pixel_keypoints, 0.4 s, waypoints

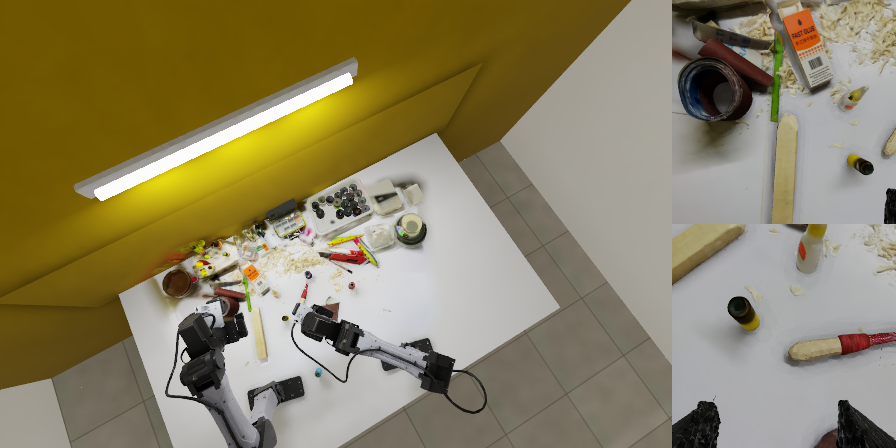R -99 319 1108, -55 2 83, 41 -86 29, 52. L -329 290 975, -8 -17 98, 96 -26 3, 94. Camera 1314, 0 -27 -96

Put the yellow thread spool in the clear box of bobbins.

R475655544452655536458630532
